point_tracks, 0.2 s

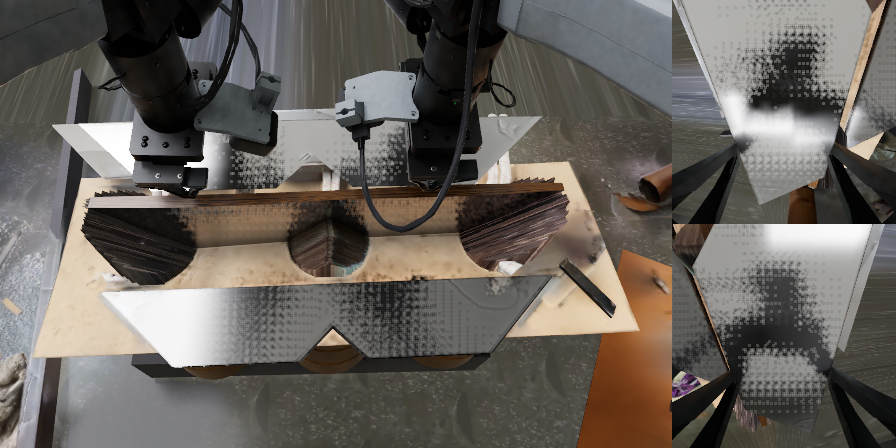R 102 -86 534, 0 36 93, -2 -93 36, 91. L -161 -80 527, -6 34 94, 1 94 -34, 92. Camera 547, 1 -49 -87
0: (450.4, 79.3, 0.422)
1: (430.8, 192.4, 0.514)
2: (422.0, 105.8, 0.554)
10: (160.9, 86.0, 0.415)
11: (186.8, 198.3, 0.508)
12: (196.2, 109.4, 0.546)

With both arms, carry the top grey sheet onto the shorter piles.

0: (438.9, 58.0, 0.452)
1: (419.1, 156.1, 0.553)
2: (414.4, 89.0, 0.580)
10: (168.4, 59.6, 0.446)
11: (195.0, 157.8, 0.548)
12: (202.6, 90.1, 0.574)
